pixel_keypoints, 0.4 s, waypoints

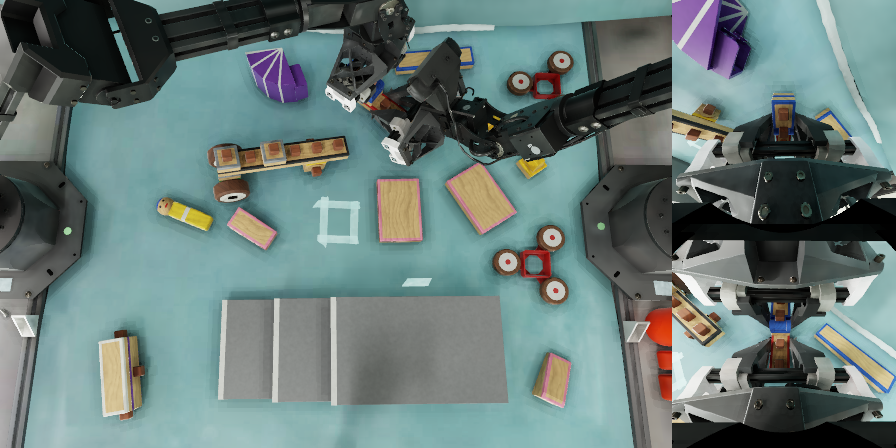R 79 -184 711, -66 -36 66, 61 -78 18, 31. L 49 -211 700, -1 22 98, 61 -77 18, 31. Camera 668, 1 -21 -98

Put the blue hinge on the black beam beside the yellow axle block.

R613361522550347531558333523 L540206446540275451531290460
